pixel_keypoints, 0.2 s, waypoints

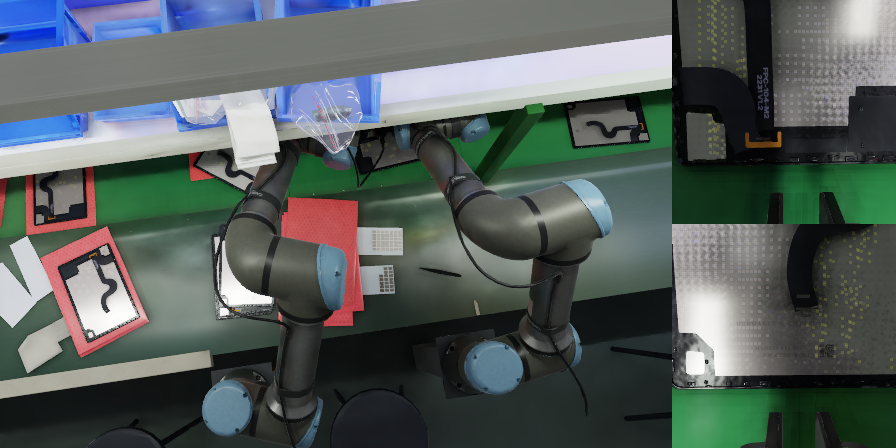R 297 -288 1503, 0 24 97, -24 -94 23, 21. L 31 -222 1493, 0 25 97, 24 94 -24, 23. Camera 1422, 0 -22 -97

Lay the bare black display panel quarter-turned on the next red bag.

R607330503601368502597346503 L511364499513400499509377500
